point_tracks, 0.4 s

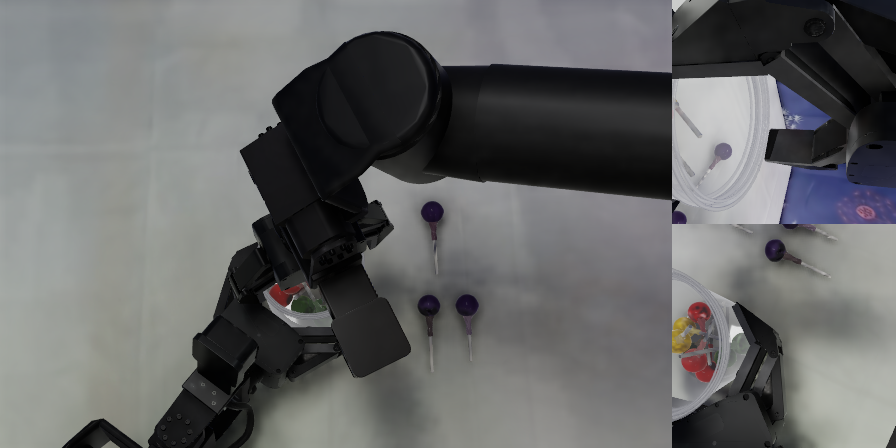R -22 39 786, 0 29 96, -89 43 -13, 106. L -16 43 831, 58 -71 40, 81 56 -17, 98. Camera 862, 0 -29 -96
0: (308.9, 230.2, 0.671)
1: (372.3, 237.1, 0.794)
2: (251.5, 295.4, 0.778)
10: (244.1, 361.3, 0.783)
11: (368.2, 301.6, 0.821)
12: (272.4, 233.5, 0.841)

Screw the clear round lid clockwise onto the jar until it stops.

0: (307.1, 233.5, 0.676)
1: (359.9, 244.5, 0.798)
2: (260.2, 293.3, 0.784)
10: (244.0, 361.3, 0.783)
11: (360.7, 296.3, 0.822)
12: (279.7, 238.5, 0.839)
